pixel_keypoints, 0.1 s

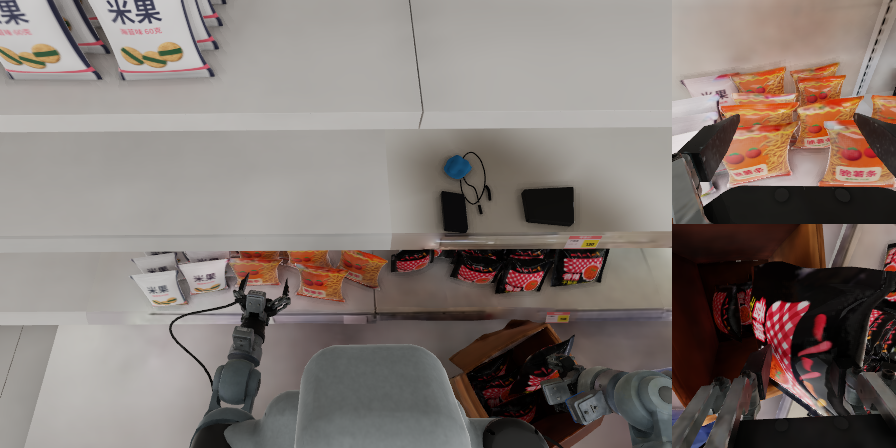R 480 338 996, -11 16 98, -36 -93 11, 45. L -180 137 1153, 12 -71 69, 99 13 -4, 101. Camera 1323, -1 -45 -89

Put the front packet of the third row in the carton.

R723737561699745551688710554
